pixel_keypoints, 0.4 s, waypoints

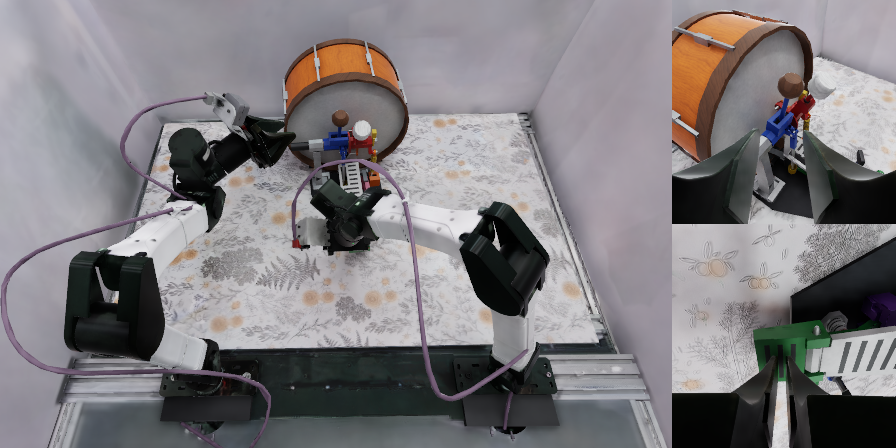R 44 42 900, -17 25 95, -9 -97 24, 5. L -105 -190 757, 75 -63 21, 65 64 -40, 36. Camera 853, -2 -51 -86

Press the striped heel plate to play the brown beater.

R532520539521547532519528535 L400413500457372498439348502
